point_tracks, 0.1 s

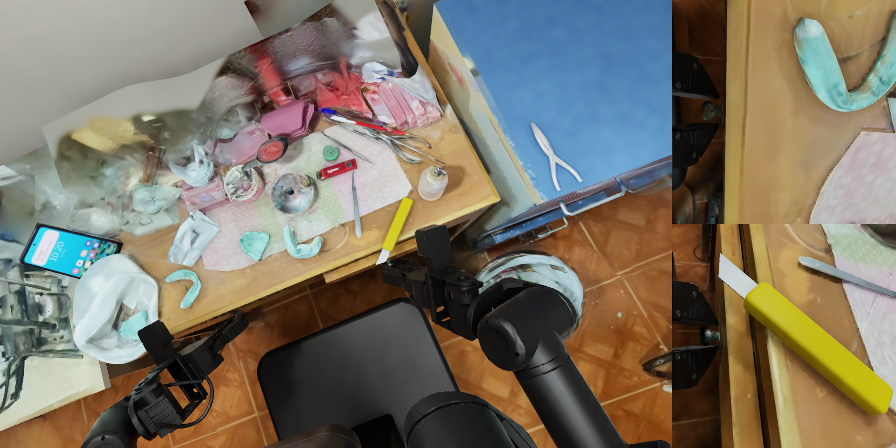R 122 98 827, -37 -10 92, 90 -27 33, 20. L -223 223 856, 31 -28 91, 81 -42 -41, 24. Camera 769, -16 -17 -97
0: (423.0, 281.8, 0.716)
1: (383.6, 271.2, 0.820)
2: (398.9, 265.6, 0.833)
10: (205.8, 352.0, 0.747)
11: (245.5, 318.1, 0.847)
12: (232.0, 324.2, 0.865)

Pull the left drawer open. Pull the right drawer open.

0: (424.1, 283.7, 0.715)
1: (388.3, 271.5, 0.822)
2: (396.1, 268.6, 0.829)
10: (206.5, 354.2, 0.746)
11: (242.6, 321.5, 0.850)
12: (236.4, 324.2, 0.858)
